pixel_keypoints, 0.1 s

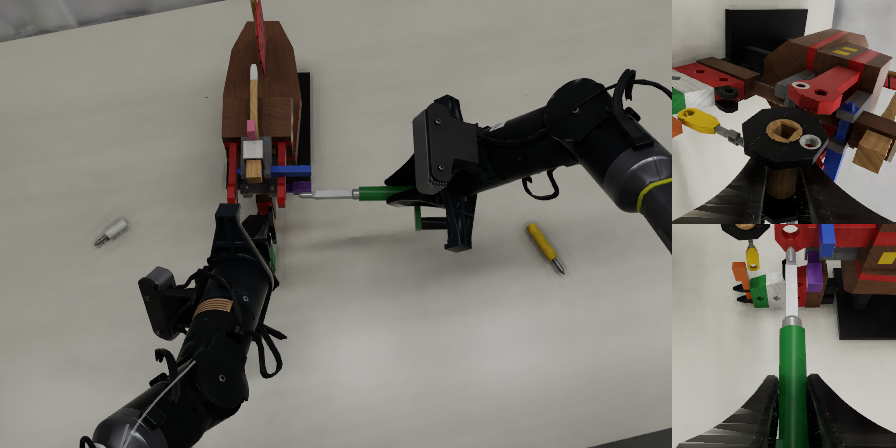R 69 -37 807, -70 24 68, -2 -95 31, 14. L -85 10 792, 14 -60 79, -8 -80 -59, 17. Camera 904, 0 -33 -94

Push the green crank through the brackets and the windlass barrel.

R656401500564463503563437497 L394627499421499505424523493
